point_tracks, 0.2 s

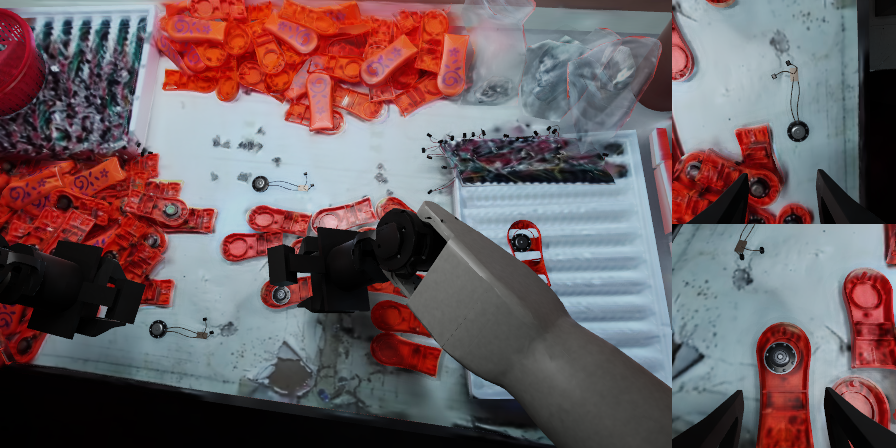R -43 82 762, -61 30 74, -11 -95 30, 49. L -266 99 703, 37 33 87, -22 94 -26, 42. Camera 782, -12 -29 -95
0: (361.1, 262.7, 0.673)
1: (306.3, 310.9, 0.751)
2: (301.5, 260.1, 0.772)
10: (40.5, 280.7, 0.598)
11: (112.3, 328.7, 0.695)
12: (128.4, 279.8, 0.711)

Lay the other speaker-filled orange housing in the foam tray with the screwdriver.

0: (361.8, 265.1, 0.684)
1: (307.9, 313.1, 0.762)
2: (302.7, 262.3, 0.783)
10: (40.6, 280.7, 0.598)
11: (112.2, 328.8, 0.695)
12: (128.4, 279.6, 0.711)
